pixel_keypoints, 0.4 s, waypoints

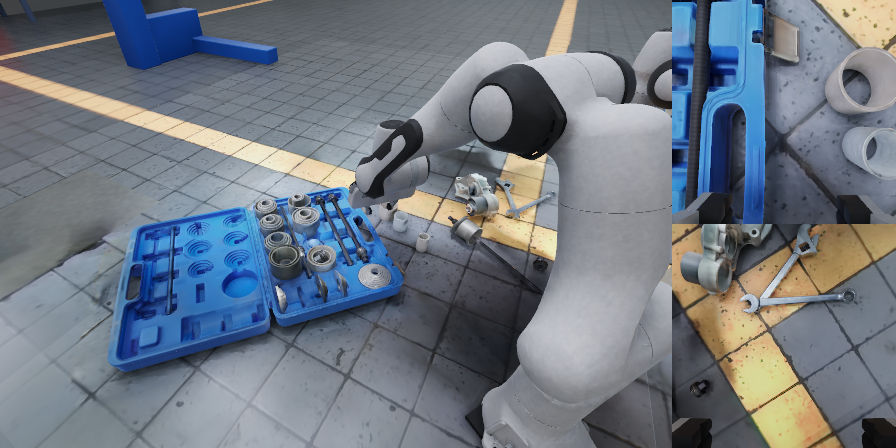R 747 -210 918, 0 76 65, 88 -30 36, 78. L 133 -47 1025, -3 70 71, 95 -21 24, 56. Camera 759, 0 -75 -66

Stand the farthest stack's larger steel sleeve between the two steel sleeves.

L495415541506455543482463542
